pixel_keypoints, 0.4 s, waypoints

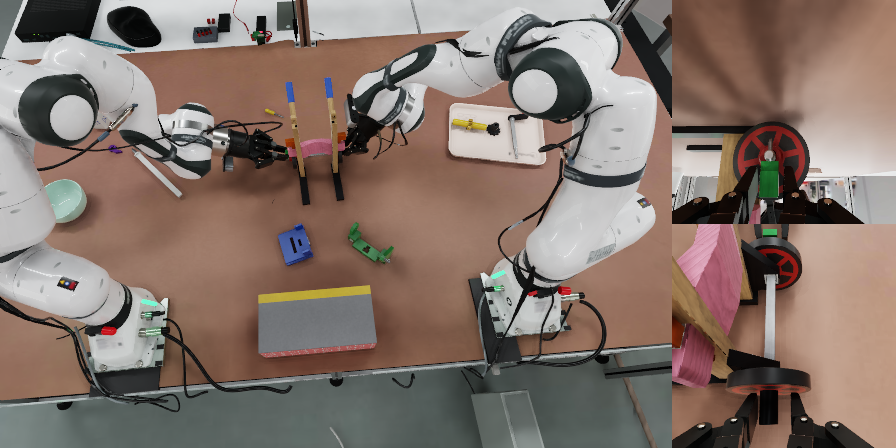R 32 -238 1215, -51 40 76, -14 -91 39, 31. L -165 -216 1189, 86 9 51, -15 -90 41, 25. Camera 1050, -1 -42 -91

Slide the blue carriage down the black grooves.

R548335457525385458523360462 L389374476429378473429396472
